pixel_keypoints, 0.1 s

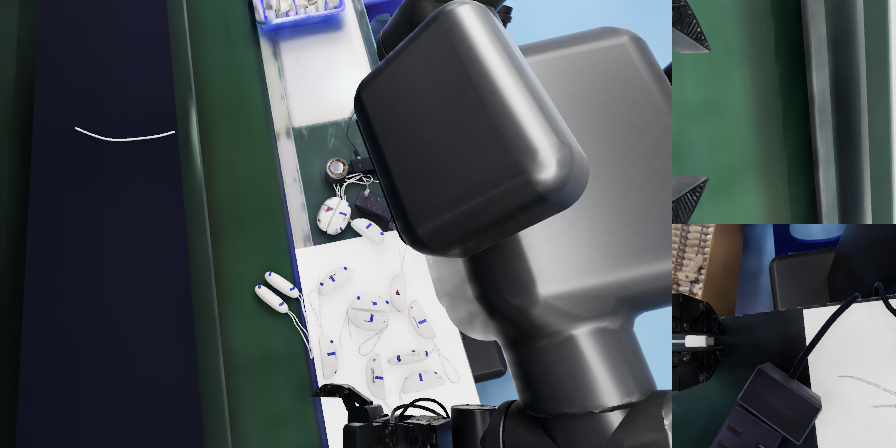R 210 -81 1116, 1 34 94, -100 8 -2, 10. L -55 406 826, -82 20 54, -2 -95 33, 103. Camera 1040, 0 -33 -94

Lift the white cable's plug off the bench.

R585419478580450481574450481
